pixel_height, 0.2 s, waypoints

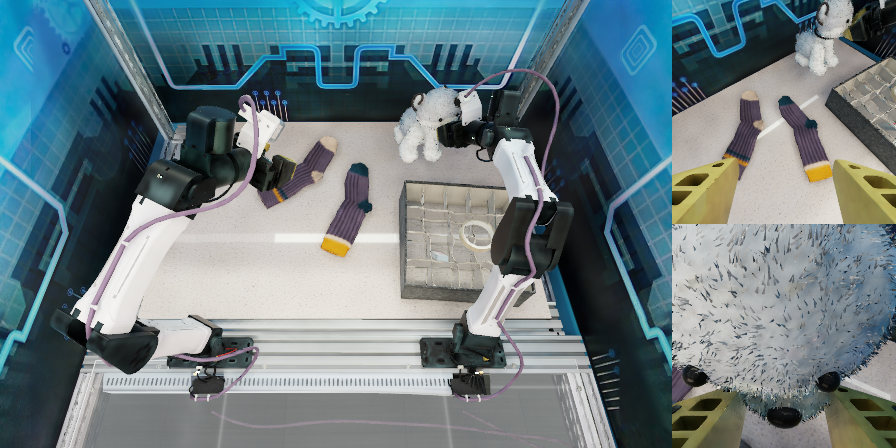R 301 720 706, -36 58 74, 90 1 43, 47. L -116 567 480, 51 54 67, 79 2 -62, 60. Camera 956, 0 87 50, 100 0 0

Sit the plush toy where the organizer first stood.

R475127239508517499454 L277161368493498505501
